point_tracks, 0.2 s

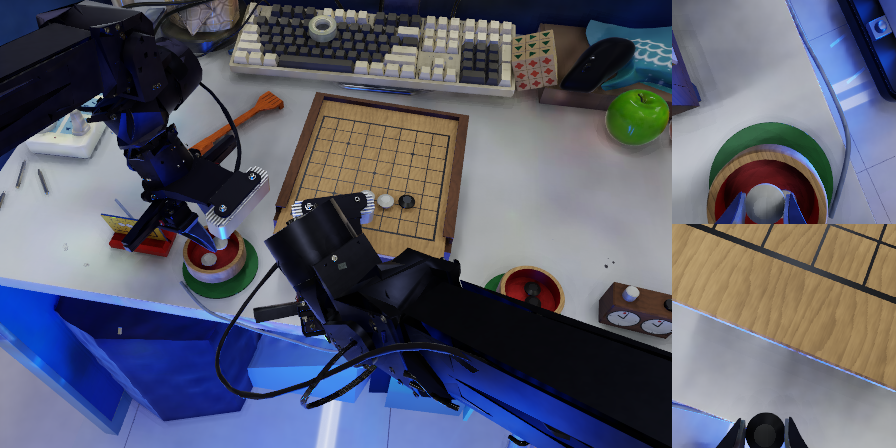R 2 74 605, -9 1 100, 99 -14 9, 18. L -136 15 642, 34 70 62, -53 69 -49, 18. Camera 605, 0 -58 -82
0: (350.7, 308.1, 0.486)
1: (320.2, 295.4, 0.603)
2: (354.7, 290.1, 0.607)
10: (159.5, 155.3, 0.567)
11: (205.5, 249.2, 0.633)
12: (226.6, 225.9, 0.651)

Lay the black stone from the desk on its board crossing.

0: (351.0, 306.0, 0.483)
1: (328.9, 291.7, 0.602)
2: (347.4, 289.1, 0.604)
10: (159.4, 155.3, 0.567)
11: (210.6, 243.6, 0.637)
12: (221.8, 231.3, 0.647)
